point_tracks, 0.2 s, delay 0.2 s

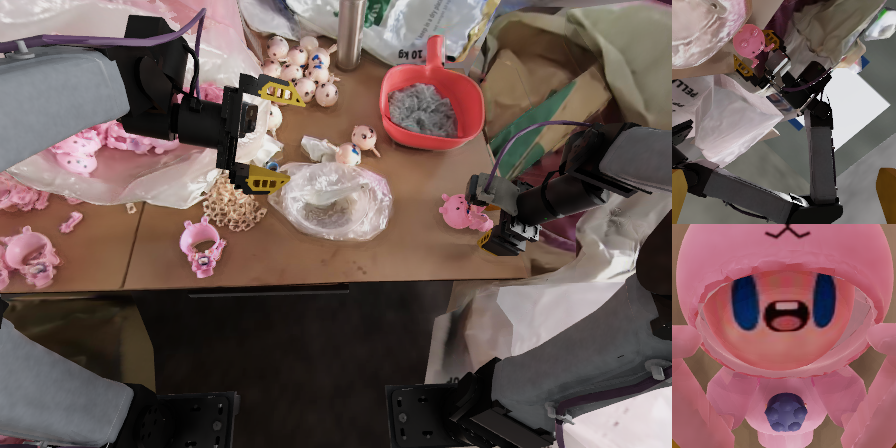R 280 0 599, -36 28 89, 31 -86 40, 69. L -64 -111 434, 94 12 31, 24 -90 -37, 92. Camera 547, 4 -43 -90
0: (547.4, 202.4, 0.492)
1: (483.3, 245.3, 0.581)
2: (489.2, 204.1, 0.616)
10: (192.5, 121.8, 0.396)
11: (296.7, 98.1, 0.413)
12: (281.4, 180.9, 0.455)

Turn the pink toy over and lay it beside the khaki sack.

0: (575.8, 189.7, 0.445)
1: (499.9, 238.9, 0.531)
2: (504.7, 194.3, 0.568)
10: (192.5, 121.7, 0.396)
11: (296.7, 97.9, 0.413)
12: (281.3, 180.9, 0.455)
